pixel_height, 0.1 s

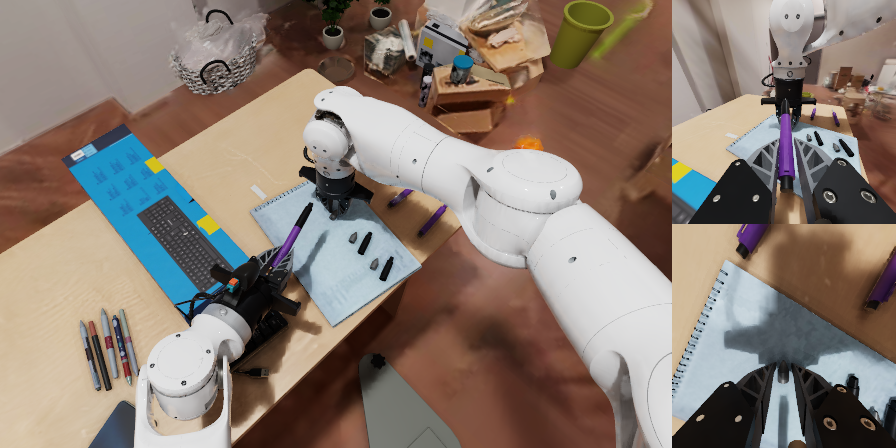R -2 744 486, 0 100 1, 90 1 -43, 21. L -84 633 336, 41 28 87, 90 0 -43, 14. Camera 763, 0 85 53, 100 0 0

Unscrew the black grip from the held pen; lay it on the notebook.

R334210033500500500507 L284252130500500500486
